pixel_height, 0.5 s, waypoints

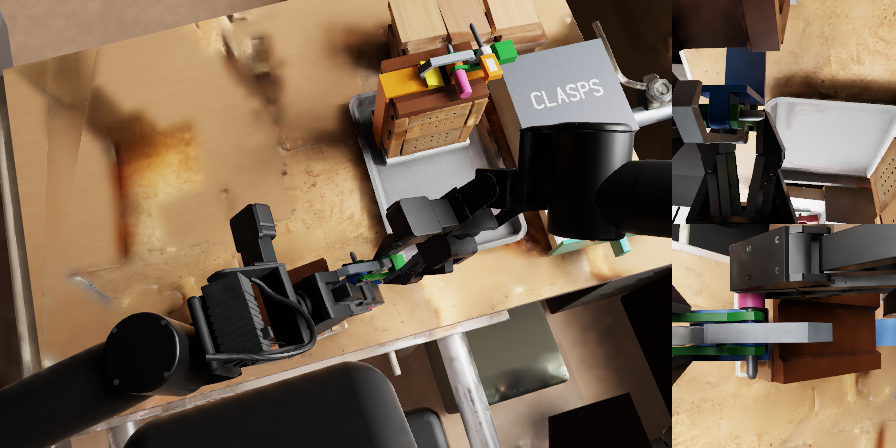R 75 847 218, -58 78 -22, -36 0 93, 26. L 38 809 165, 67 71 24, 66 -71 26, 16. Camera 932, 0 95 31, 100 0 0

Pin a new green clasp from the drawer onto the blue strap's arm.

R391266084500501500518 L366296123500500500484
